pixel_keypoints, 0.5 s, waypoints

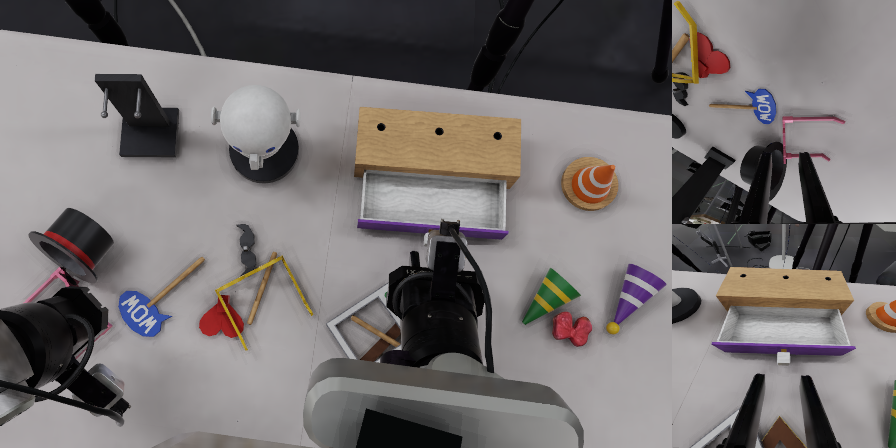R 127 54 891, 6 -58 81, 100 8 -1, 35. L -317 124 828, 1 1 100, -73 69 0, 27. Camera 934, 0 -24 -97

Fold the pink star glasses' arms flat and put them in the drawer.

R602658500573558500619564500 L221665571247661561271627561
